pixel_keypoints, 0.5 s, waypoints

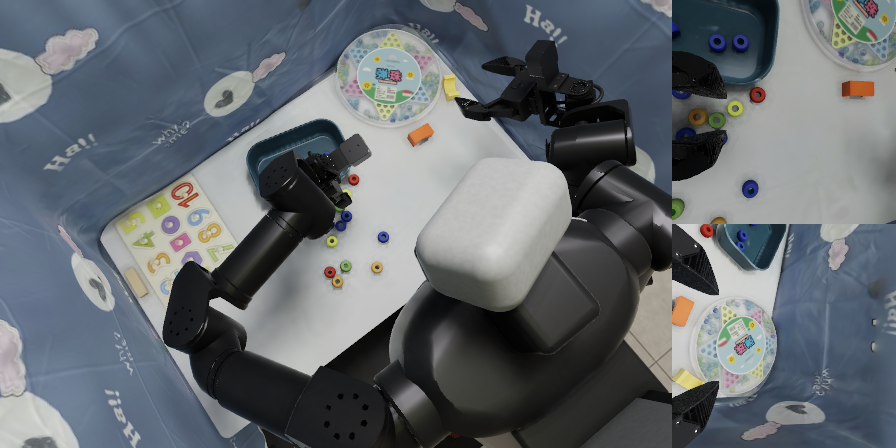R 278 -303 1009, -62 -39 68, 64 -76 14, 92. L 14 -79 1099, 33 3 94, 49 85 -20, 35. Camera 1157, 0 -23 -97

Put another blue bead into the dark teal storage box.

L527518519548536516535503518
